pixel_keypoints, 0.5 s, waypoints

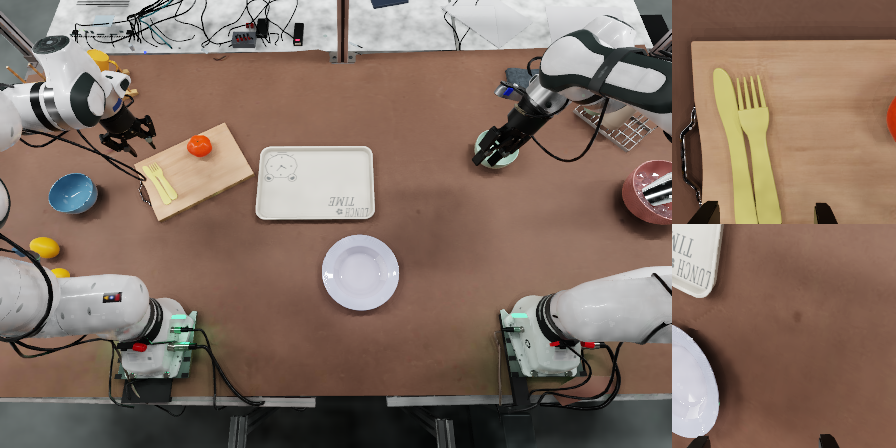R 374 -159 890, -41 59 70, 84 -6 54, 58. L -554 -217 1014, 1 38 93, 87 -46 18, 50. Camera 1040, -1 -36 -93

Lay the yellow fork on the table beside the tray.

R657396547614444531627445535 L296379587327404578309420579
